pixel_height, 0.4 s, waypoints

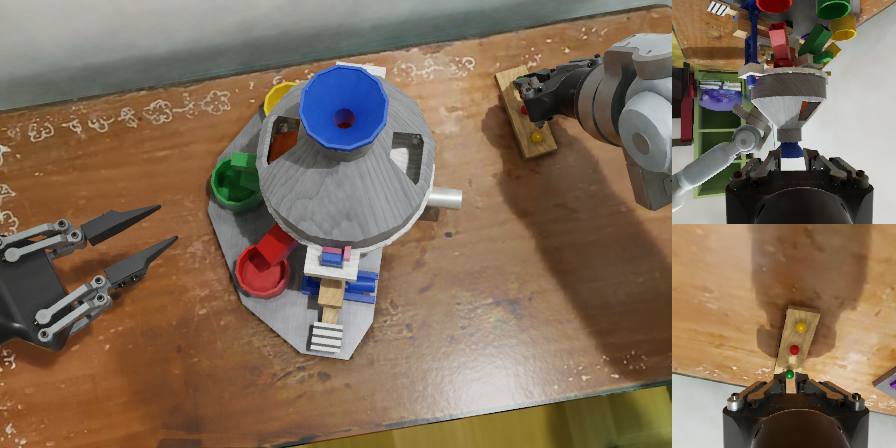R 188 831 354, -23 85 47, -89 0 -45, 11. L -151 599 138, 85 14 50, -51 0 86, 27. Camera 864, -2 97 23, 100 2 0

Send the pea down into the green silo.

R515043178506497504489 L156228264500500500501
